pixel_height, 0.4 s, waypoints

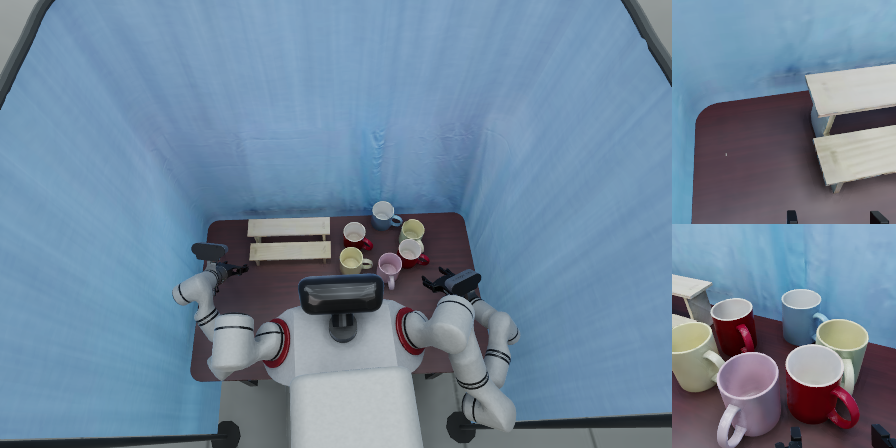R 311 1246 457, -37 62 69, 89 1 46, 61. L -354 1247 493, 9 84 54, 99 0 -16, 63. Camera 1387, -1 89 46, 100 1 0

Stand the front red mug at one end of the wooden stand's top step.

R428266137488449488481
